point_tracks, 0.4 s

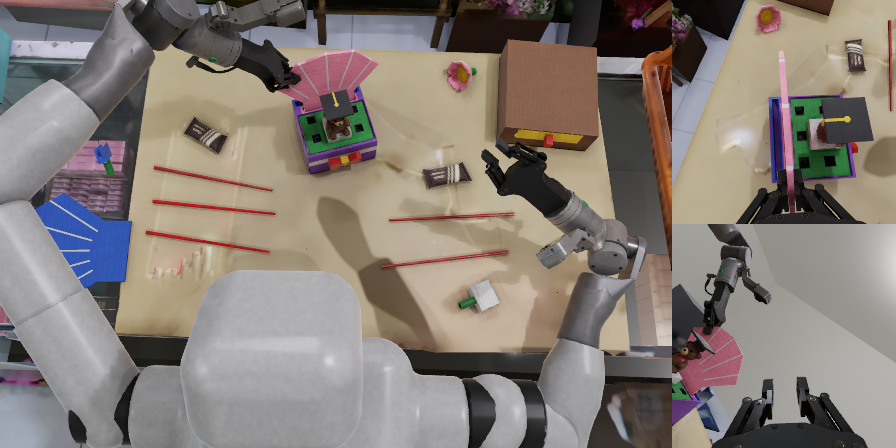R 241 -109 880, -78 -58 -25, 57 -47 -68, 22. L -69 -249 982, 64 11 76, 27 89 -36, 5. Camera 1040, -1 -31 -95
0: (549.2, 198.4, 0.910)
1: (484.7, 159.3, 0.894)
2: (505.6, 144.0, 0.866)
10: (240.5, 52.9, 0.891)
11: (296.8, 82.7, 0.977)
12: (293.2, 70.9, 0.986)

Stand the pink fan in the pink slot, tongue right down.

0: (549.2, 198.5, 0.910)
1: (484.4, 159.6, 0.895)
2: (505.8, 143.8, 0.865)
10: (241.5, 55.8, 0.897)
11: (297.1, 84.1, 0.984)
12: (294.3, 74.6, 0.992)
